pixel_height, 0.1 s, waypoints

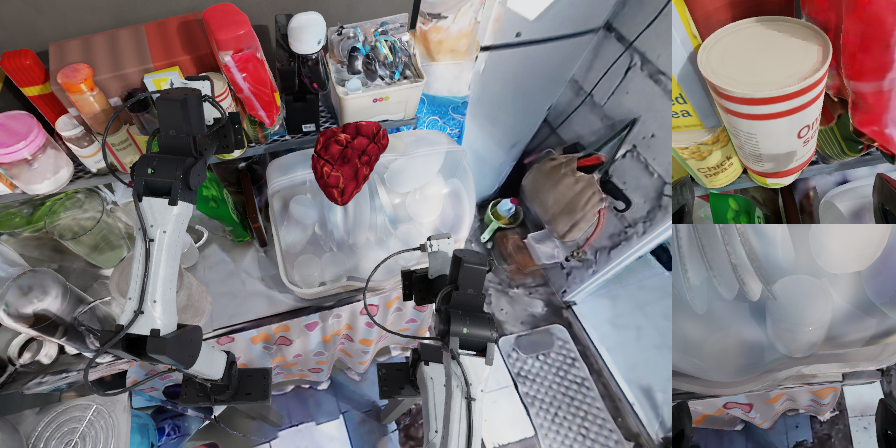R 182 759 353, -14 65 74, 98 0 18, 89. L -244 540 561, -8 44 89, 100 0 9, 87. Camera 980, -1 85 52, 100 1 0

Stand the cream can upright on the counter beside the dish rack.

R425269222500500500501 L213123431498500500499
